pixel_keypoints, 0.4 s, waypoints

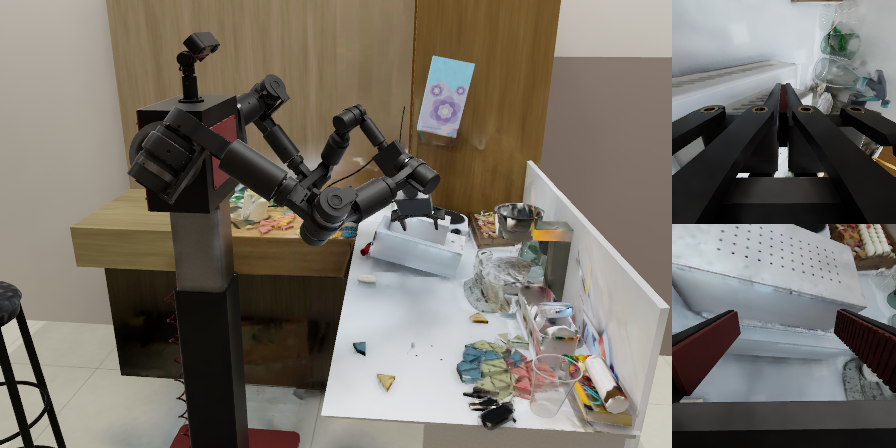R 255 11 1692, 25 44 87, 97 -4 -25, 86. L 283 -68 1809, 59 81 -1, 74 -55 -39, 0. Camera 745, 0 -94 -34

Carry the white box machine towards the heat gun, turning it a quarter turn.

R578483505568510504599508505 L564432503589474503584479503
